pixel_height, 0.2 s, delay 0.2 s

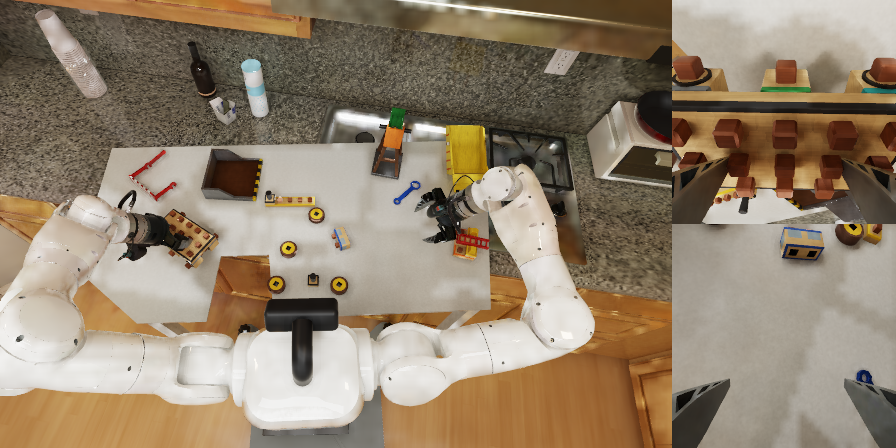R 272 953 526, -47 87 11, -22 -24 94, 86. L -408 941 487, 27 88 39, -83 1 55, 77. Camera 1085, 2 88 48, 100 -2 0

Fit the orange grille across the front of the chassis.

R438228119489516485501 L180232144500500500459
